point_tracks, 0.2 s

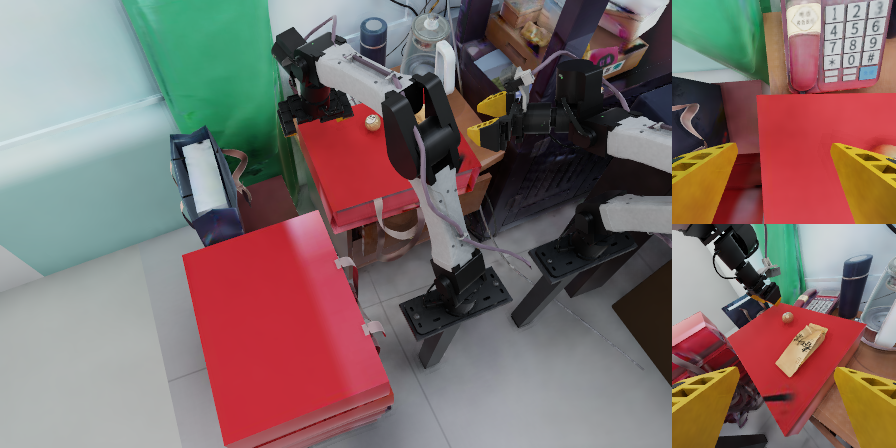R 285 -209 949, -89 -8 44, 39 -62 68, 94. L -45 -220 1037, -4 25 97, 95 -30 12, 94. Camera 916, -4 -51 -86
0: (544.0, 117.9, 0.896)
1: (473.2, 133.4, 0.911)
2: (483.8, 106.3, 0.988)
10: (315.3, 95.2, 0.921)
11: (340.1, 116.0, 1.044)
12: (290.5, 130.6, 1.031)

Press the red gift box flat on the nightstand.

10: (311.1, 88.3, 0.932)
11: (326.8, 111.5, 1.053)
12: (295.6, 120.4, 1.045)
